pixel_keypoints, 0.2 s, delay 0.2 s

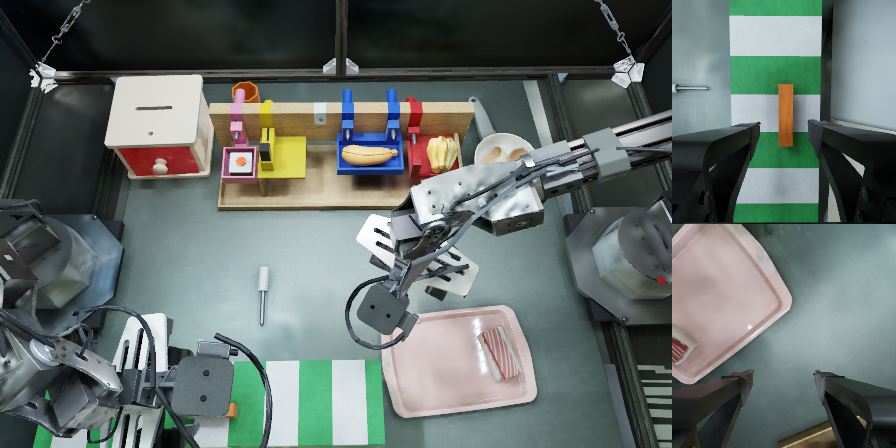R 107 76 700, 4 44 90, -85 -45 26, 51. L -160 202 544, 34 42 84, 2 89 -45, 37. Camera 770, 1 -44 -90

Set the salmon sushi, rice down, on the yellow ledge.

R589536512606602508558568511 L281748500354814498360726502
